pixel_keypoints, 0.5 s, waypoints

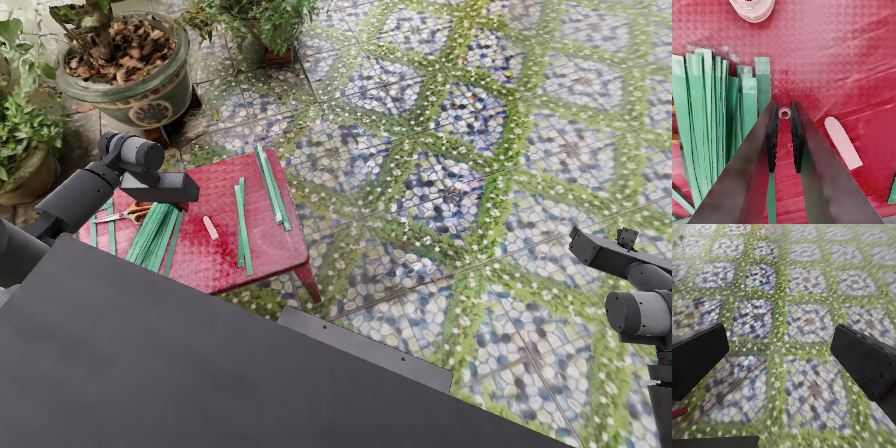R 579 37 708, 29 -29 91, 92 35 -18, 86. L -440 -50 920, 1 35 94, 100 0 -1, 9. Base. Head 23 63. Camera 842, -1 -44 -90

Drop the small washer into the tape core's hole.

R788558500734512500785538500 L326415548351435549345435549 B500500500
